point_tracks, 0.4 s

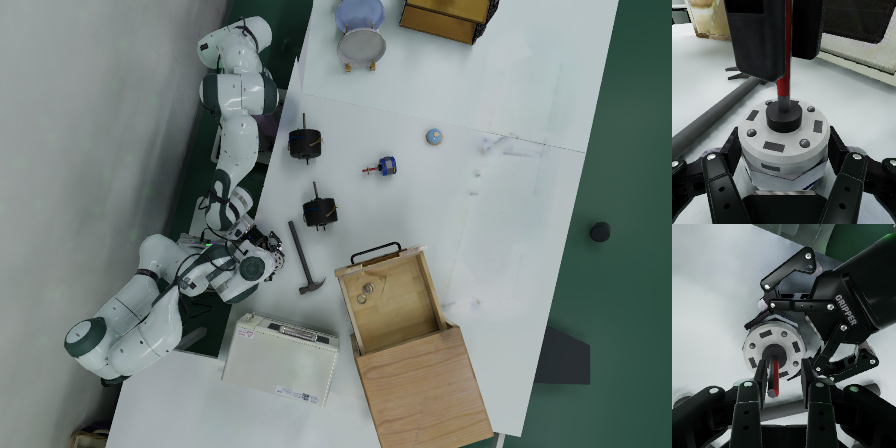R -240 130 1437, -2 2 100, -11 -99 2, 31. L -230 147 1521, 64 74 22, -75 66 -3, 76. Camera 1554, 0 -5 -100
0: (264.3, 262.4, 1.317)
1: (270.3, 266.9, 1.437)
2: (268.8, 252.9, 1.438)
10: (254.5, 239.5, 1.495)
11: (266.4, 270.7, 1.520)
12: (285.4, 254.1, 1.523)

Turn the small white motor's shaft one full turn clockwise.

0: (265.4, 263.3, 1.317)
1: (271.7, 268.4, 1.435)
2: (271.0, 255.3, 1.438)
10: (255.6, 239.6, 1.497)
11: (271.5, 267.2, 1.523)
12: (282.5, 257.5, 1.524)
